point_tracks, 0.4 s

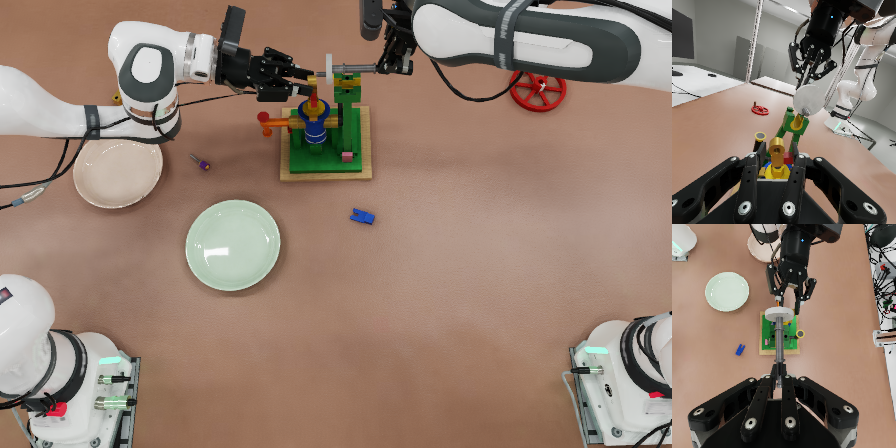R 87 -279 887, -25 27 93, -2 -96 27, 12. L -56 -274 980, 97 16 19, -1 80 -61, 45. Camera 1039, -2 -33 -94
0: (412.6, 21.3, 0.775)
1: (386.0, 73.1, 0.882)
2: (385.2, 57.2, 0.891)
10: (245.4, 69.5, 0.956)
11: (306.5, 93.8, 0.960)
12: (308.0, 72.9, 0.999)

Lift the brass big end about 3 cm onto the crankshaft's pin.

0: (412.6, 21.3, 0.775)
1: (385.9, 70.3, 0.884)
2: (385.4, 60.3, 0.889)
10: (245.3, 68.2, 0.958)
11: (306.6, 92.0, 0.962)
12: (307.8, 71.0, 1.001)
